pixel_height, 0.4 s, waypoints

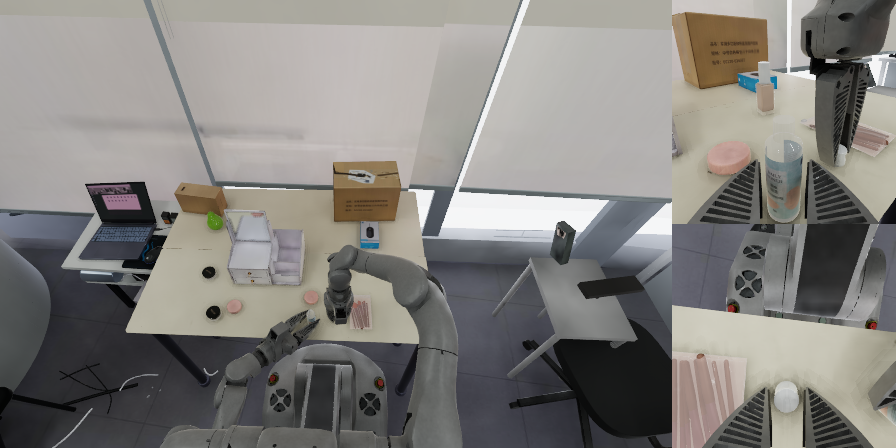R 8 1243 577, -1 100 0, -100 -1 -8, 31. L -91 1226 571, 64 31 71, 74 0 -67, 43. Camera 1264, 0 77 64, 100 0 0

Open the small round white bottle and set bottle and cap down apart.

R338318022500500500514 L312318041500500500517
